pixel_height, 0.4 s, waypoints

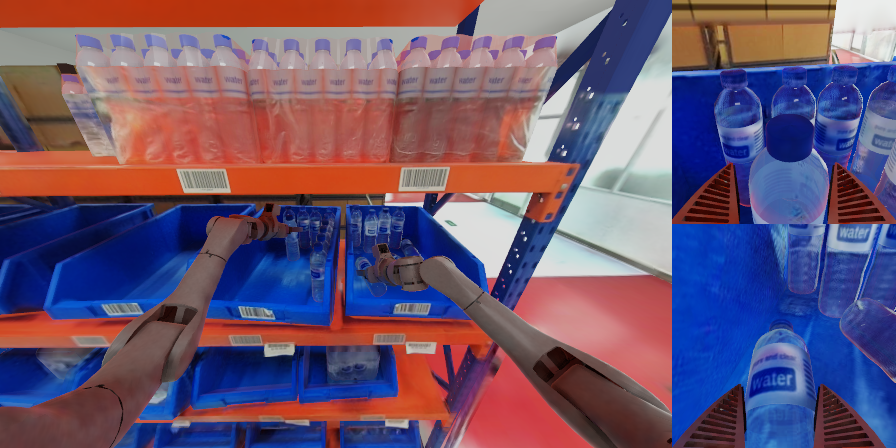R 128 527 668, -21 60 77, 97 1 25, 69. L -212 392 816, 23 42 88, 97 0 -26, 89. Base. Camera 565, 0 41 91, 100 0 0

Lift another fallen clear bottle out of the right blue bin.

R366270042501500502459 L291228174501500500501 B500500500
